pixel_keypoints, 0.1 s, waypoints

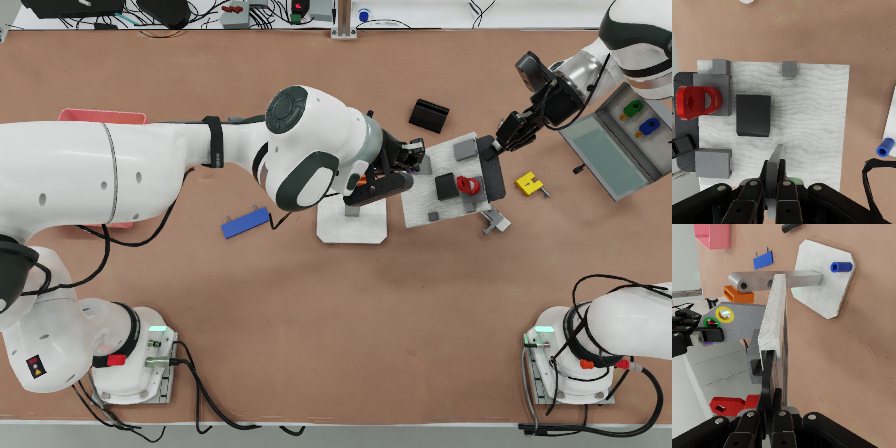R 308 -139 801, -68 60 42, 59 11 80, 8. L 153 -115 802, 63 11 77, -76 25 59, 9. Camera 1036, 0 -36 -93

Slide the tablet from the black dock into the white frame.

R702328509648391512651395505 L543392503571417500580413507
